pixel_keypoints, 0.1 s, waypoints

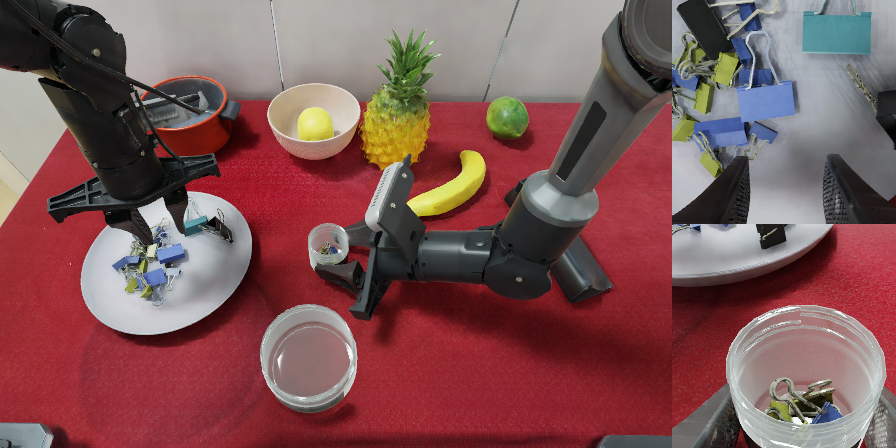R -4 39 507, -84 1 55, 35 -75 56, 51. L -206 4 457, -1 61 79, 91 -32 26, 31. Camera 458, -1 -59 -81

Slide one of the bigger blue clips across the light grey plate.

R583551498487575503506515496 L276394505339496506300516504
